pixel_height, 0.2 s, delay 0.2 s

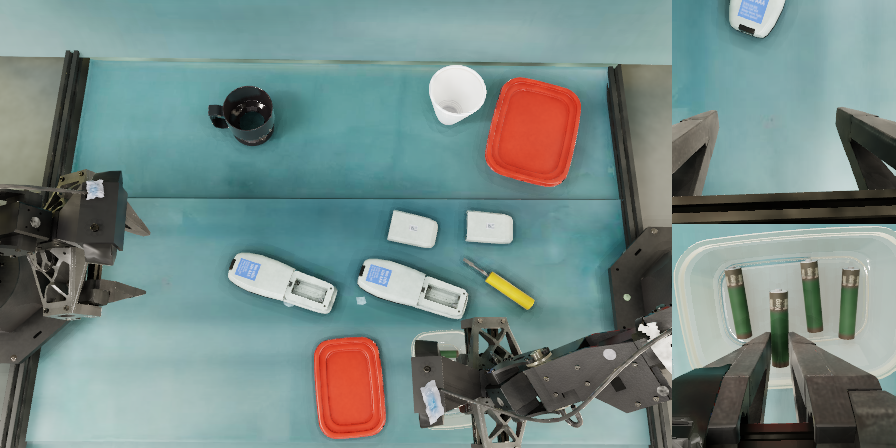R 162 798 23, -22 98 0, -2 -1 100, 9. L -230 678 159, 46 89 1, 2 0 -100, 66. Camera 835, 0 96 29, 100 0 0

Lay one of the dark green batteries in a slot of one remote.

R458388056515433504491 L139262157500500500501
